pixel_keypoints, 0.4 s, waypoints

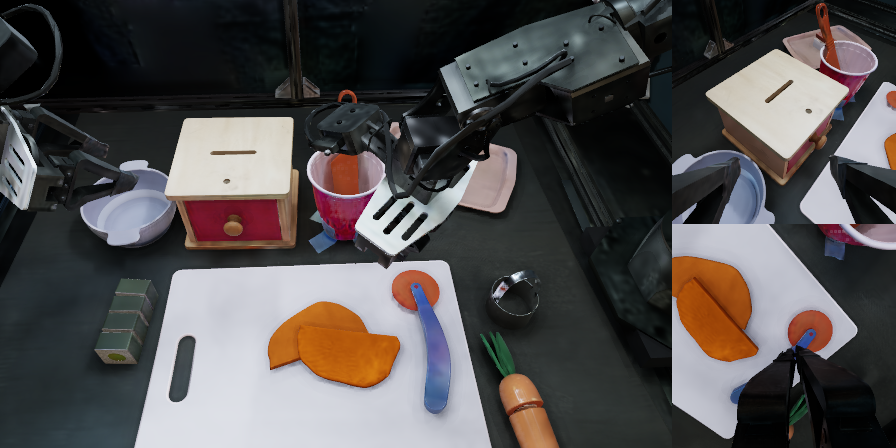R 68 26 534, -13 53 84, 63 -61 48, 0. L -237 -64 528, 64 -3 77, 66 54 -53, 63. Camera 537, 0 -65 -76

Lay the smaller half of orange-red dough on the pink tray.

R584461490535592467571520517 L147396500
